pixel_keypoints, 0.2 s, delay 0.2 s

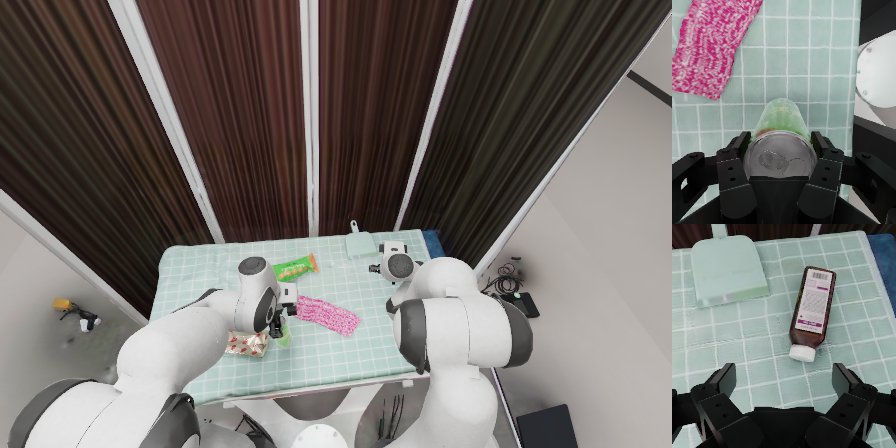R 195 172 1194, 6 18 98, 100 3 -6, 85. L -183 325 1025, 7 68 73, 13 72 -68, 53. Camera 1161, 2 -64 -77

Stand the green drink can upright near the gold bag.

R559566531543561532573569525 L438634504444665523442650494
